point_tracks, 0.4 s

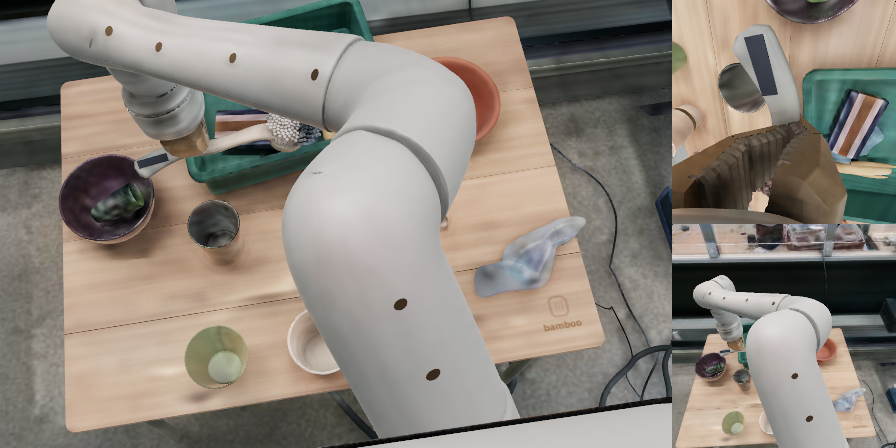R -188 -104 1001, 16 50 85, -20 -82 53, 22. Camera 1082, 0 -36 -93
0: (166.9, 90.5, 0.899)
1: (200.0, 160.3, 0.989)
2: (196.8, 136.6, 1.012)

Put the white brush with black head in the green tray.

0: (237.6, 54.4, 1.014)
1: (259.4, 112.6, 1.113)
2: (256.5, 102.8, 1.123)
